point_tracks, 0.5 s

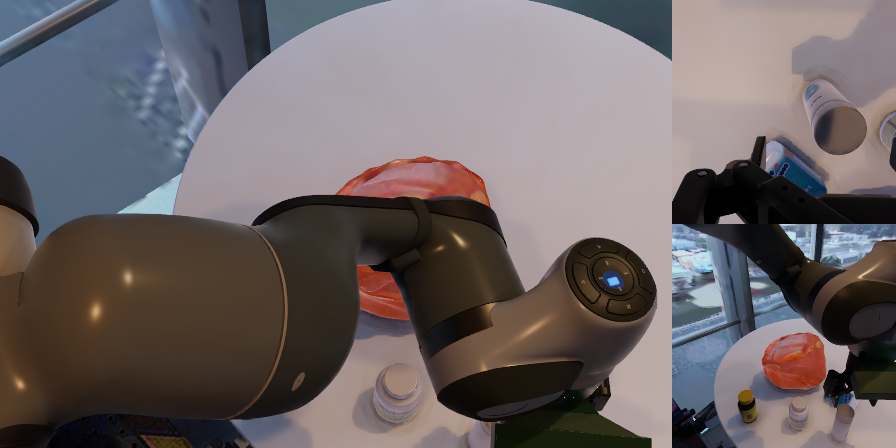R 201 205 867, -1 48 88, -100 -4 1, 89. Camera 995, 0 -49 -87
0: (543.2, 375.2, 0.762)
1: (566.3, 411.2, 0.866)
2: (468.0, 406.6, 0.868)

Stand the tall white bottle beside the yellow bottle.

0: (531.6, 378.2, 0.755)
1: (557.4, 415.6, 0.858)
2: (458.2, 407.9, 0.863)
